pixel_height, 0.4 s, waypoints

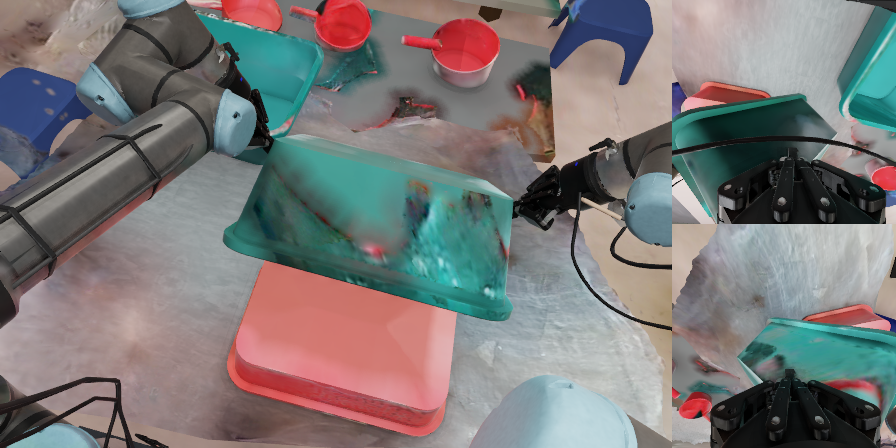R 361 672 482, -45 87 21, -45 -1 -89, 0. L -56 667 590, 50 87 -2, 4 0 100, 0. Camera 956, 7 84 54, 100 -9 0

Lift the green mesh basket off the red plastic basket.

R512202286501500500499 L274140290500500499500
